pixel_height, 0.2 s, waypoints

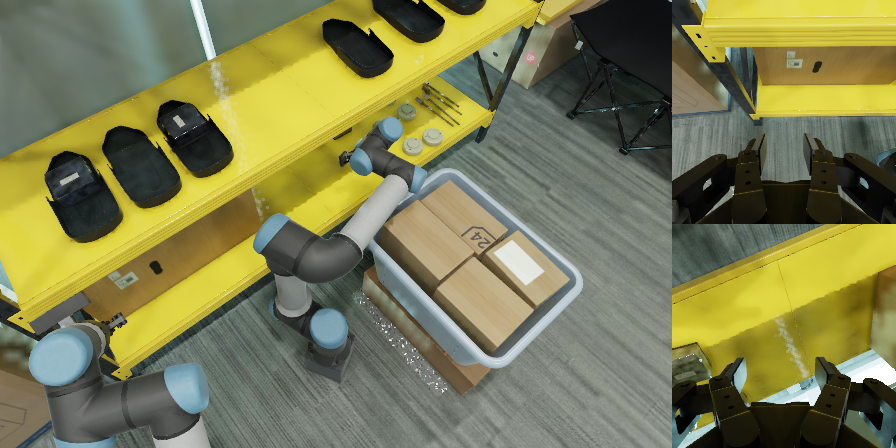R 55 1223 999, -39 88 27, -89 -28 -35, 63. L -486 885 273, -31 87 39, 78 0 63, 35. Camera 1503, 0 86 52, 100 0 0

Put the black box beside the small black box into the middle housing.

R358156242491525511501 L100334618500500500501
